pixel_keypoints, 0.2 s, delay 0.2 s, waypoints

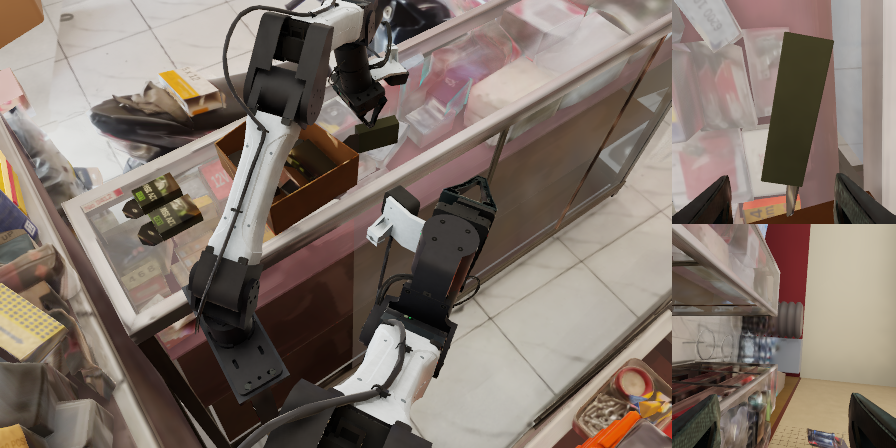R 177 -28 700, 43 -63 65, 8 -69 -72, 63. L 55 -224 1081, 18 49 85, 50 70 -51, 53. Camera 957, 0 -56 -83

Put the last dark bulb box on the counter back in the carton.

R605562503625502503642433498 L523272508542352506530320505
